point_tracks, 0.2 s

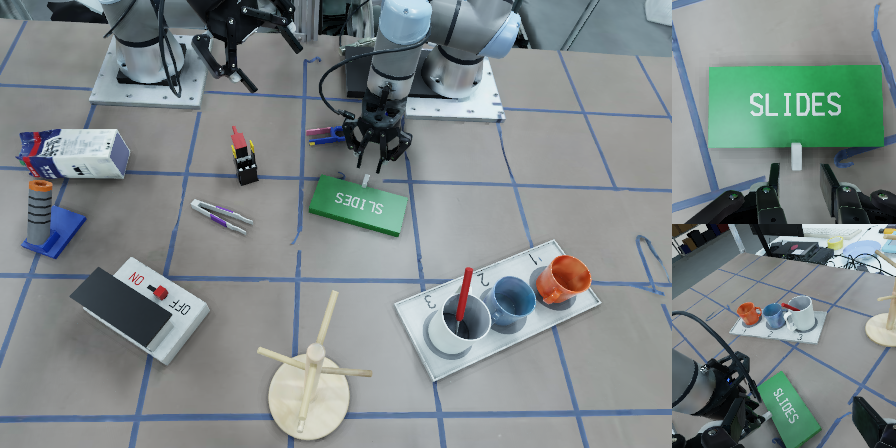R -85 -223 641, 61 70 37, -70 70 -16, 88. L 69 -123 895, -13 64 75, -96 -27 7, 36. Camera 772, 8 -51 -86
0: (220.1, -0.1, 0.597)
1: (304.3, 49.1, 0.650)
2: (251.6, 96.3, 0.632)
10: (381.7, 115.2, 0.805)
11: (356.5, 160.3, 0.897)
12: (382.9, 167.4, 0.893)

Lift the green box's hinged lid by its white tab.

0: (220.0, 0.1, 0.597)
1: (304.2, 49.2, 0.650)
2: (251.5, 96.4, 0.632)
10: (380.4, 121.6, 0.815)
11: (355.6, 165.5, 0.908)
12: (381.7, 172.5, 0.904)
